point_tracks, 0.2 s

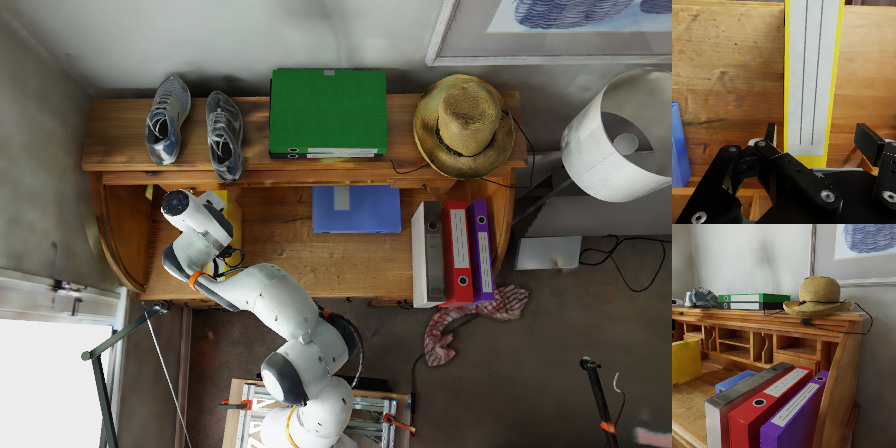R -375 33 1380, 0 24 97, -100 3 -1, 78. Camera 1794, 0 -25 -97
0: (201.9, 225.6, 1.263)
1: (229.2, 234.4, 1.380)
2: (197.0, 235.5, 1.379)

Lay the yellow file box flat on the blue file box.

0: (202.2, 226.4, 1.266)
1: (229.5, 235.2, 1.382)
2: (197.4, 236.3, 1.381)
